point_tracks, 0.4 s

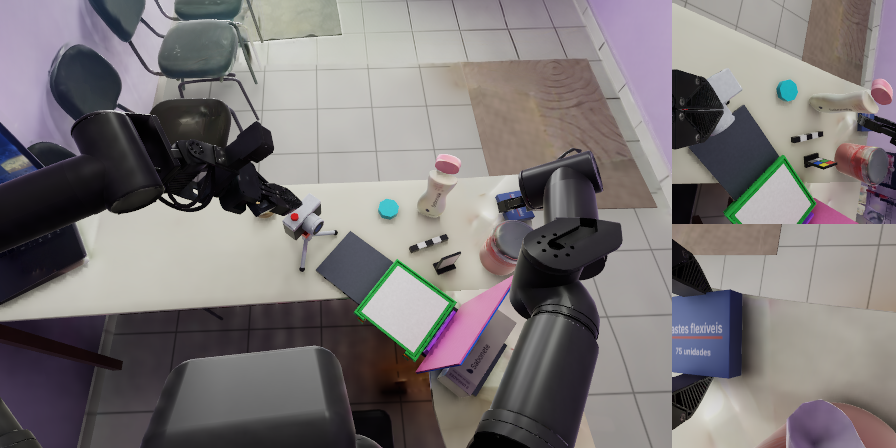R 459 -46 1037, -6 12 99, -98 18 -9, 68. L -85 -38 803, 62 21 75, 24 87 -44, 0. Camera 919, 0 -45 -89
0: (540.7, 197.4, 0.918)
1: (530.2, 203.2, 1.041)
2: (498.1, 209.3, 1.033)
10: (245.8, 188.4, 0.713)
11: (294.4, 209.0, 0.799)
12: (292.5, 200.6, 0.808)

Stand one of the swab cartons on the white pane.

0: (545.1, 191.1, 0.901)
1: (532.9, 198.1, 1.024)
2: (501.6, 203.9, 1.016)
10: (245.8, 188.6, 0.713)
11: (294.4, 209.1, 0.799)
12: (292.5, 200.6, 0.808)
